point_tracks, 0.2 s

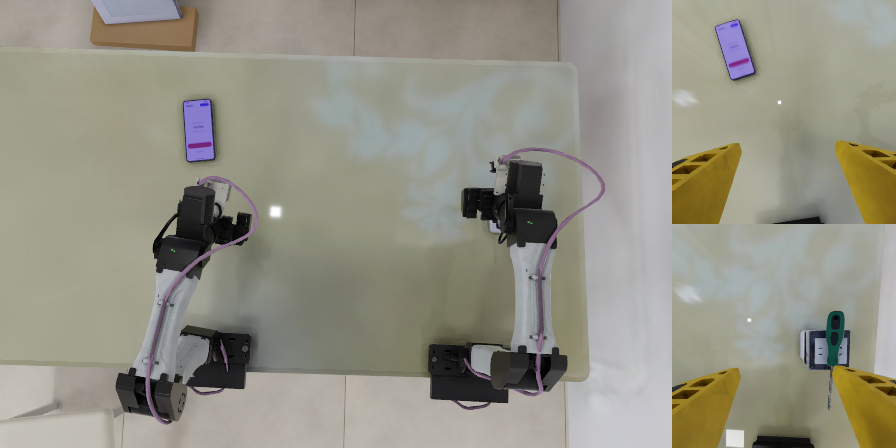R 333 -55 1227, -1 -24 97, 100 -1 1, 93. L -250 -21 1252, 8 -32 94, 98 18 -3, 94. Camera 1422, 0 -12 -99
0: (511.1, 210.7, 1.111)
1: (467.2, 198.3, 1.227)
2: (520.8, 198.0, 1.228)
10: (203.1, 232.7, 1.139)
11: (245.8, 218.8, 1.250)
12: (193.9, 209.4, 1.253)

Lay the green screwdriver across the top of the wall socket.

0: (503.4, 214.3, 1.121)
1: (460.8, 204.1, 1.239)
2: (514.5, 204.7, 1.239)
10: (203.3, 232.6, 1.139)
11: (246.0, 218.8, 1.251)
12: (193.9, 209.3, 1.254)
